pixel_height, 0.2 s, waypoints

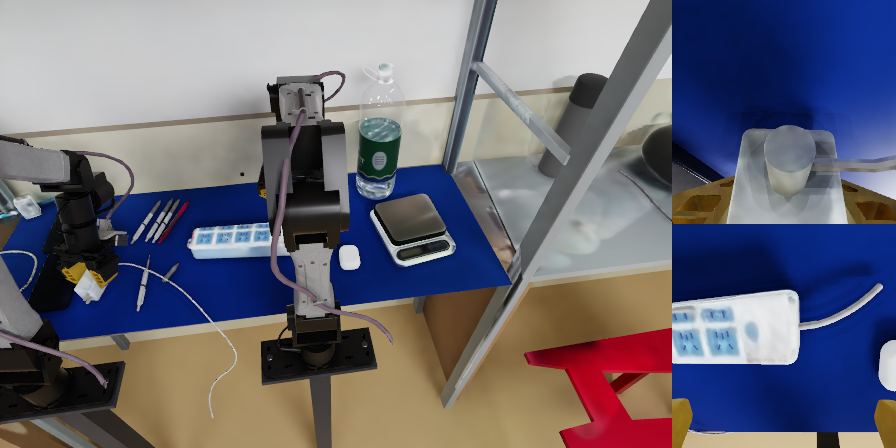R -81 556 600, -14 99 6, 99 14 -2, 93. L -502 682 477, -3 92 -38, 99 -2 -13, 36. Camera 708, 0 73 69, 100 0 0

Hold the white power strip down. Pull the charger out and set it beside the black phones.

R296197152500499500501 L094281027501500500464
